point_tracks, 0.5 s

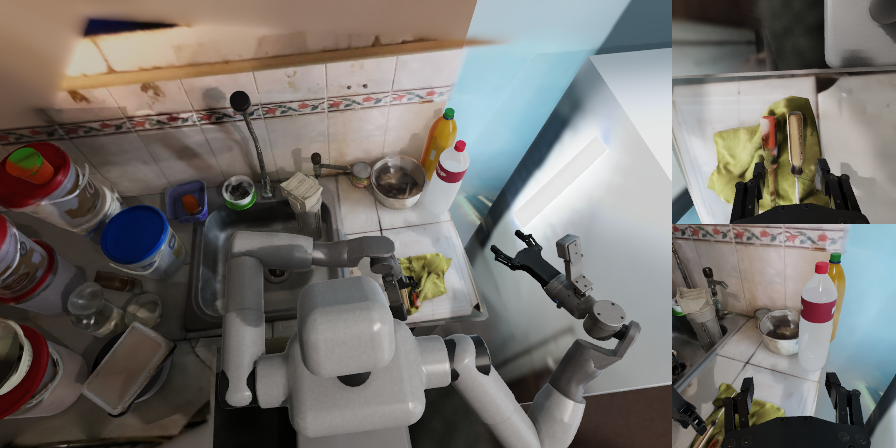R 426 44 931, -48 -61 63, 86 -45 22, 72. L 206 204 1139, 37 50 78, -93 24 28, 54. Camera 1325, -2 -48 -88
0: (547.6, 275.7, 0.856)
1: (492.9, 250.6, 0.921)
2: (521.3, 233.4, 0.941)
10: (394.1, 275.5, 1.045)
11: (392.1, 293.4, 1.149)
12: (415.8, 288.6, 1.128)

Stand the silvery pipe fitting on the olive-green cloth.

10: (368.4, 258.4, 1.074)
11: (382.1, 283.8, 1.152)
12: (398.8, 266.4, 1.145)
